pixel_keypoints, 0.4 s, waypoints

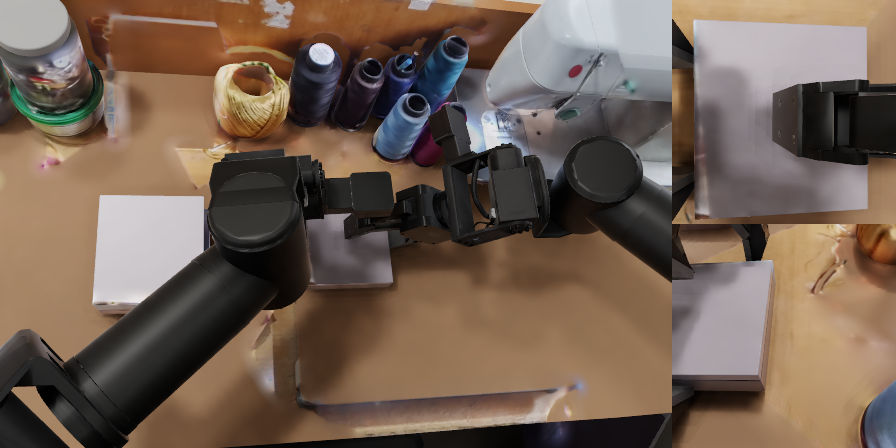R 43 15 770, -74 27 62, 67 20 71, 77. L -61 24 768, 2 33 94, 8 94 -33, 74. Camera 735, 21 -34 -92

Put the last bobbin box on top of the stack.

R605474469508506476547522466 L448471472460568476456473475
